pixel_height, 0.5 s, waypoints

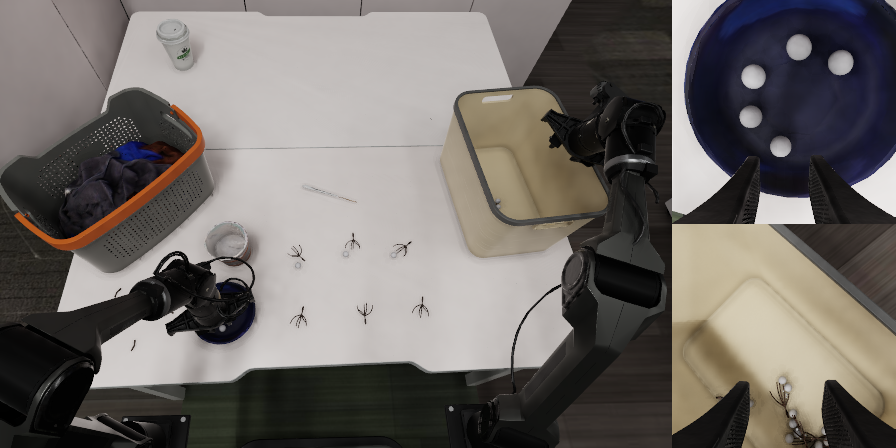R 481 611 513, 16 87 46, 77 18 -61, 39. L -209 814 211, 0 100 -2, 91 1 42, 27. Camera 866, 3 88 48, 100 -3 0

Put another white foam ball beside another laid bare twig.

R566149256500500500501 L222328022500500501501
